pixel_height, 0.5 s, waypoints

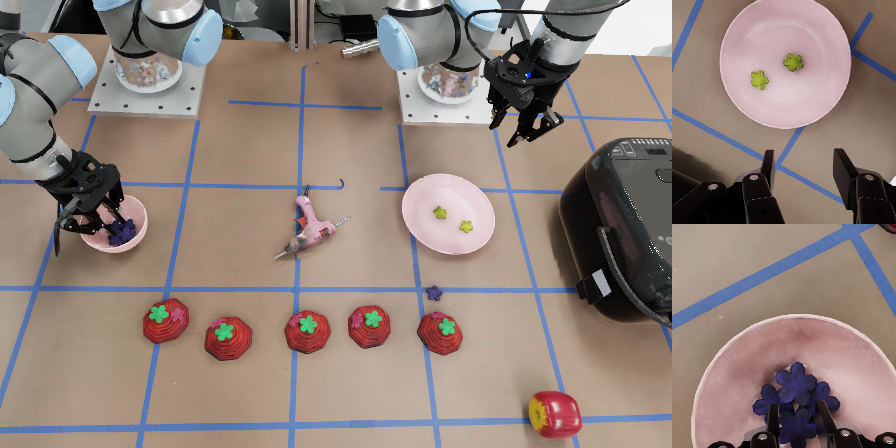R -378 762 412, 21 97 -9, -43 0 -91, 28. L 338 566 518, 0 100 0, -53 0 85, 44. Camera 802, 6 87 49, 100 -7 0

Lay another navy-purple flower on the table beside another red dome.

R117227031501500499501 L505132236500502501501
